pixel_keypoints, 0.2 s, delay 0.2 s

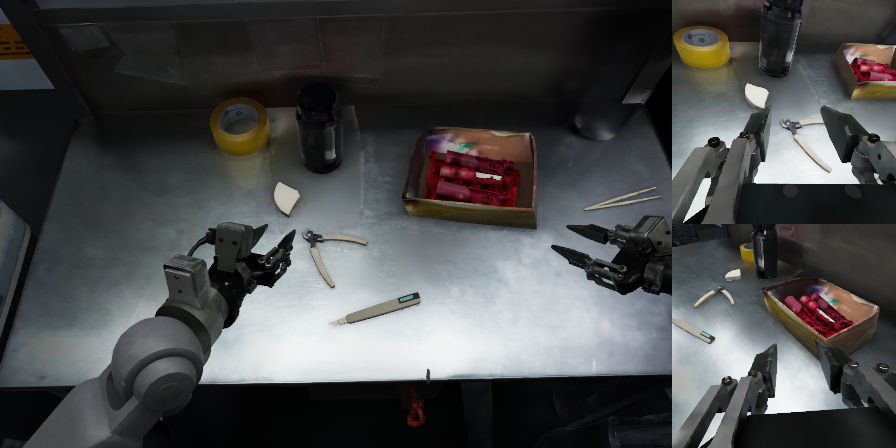R 341 22 785, -58 -29 76, 66 -71 24, 40. L -90 12 816, 35 -48 80, 94 17 -31, 47. Camera 851, -3 -49 -87

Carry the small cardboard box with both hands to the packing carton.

R808529532718527532733487531 L442542527494492527459483526
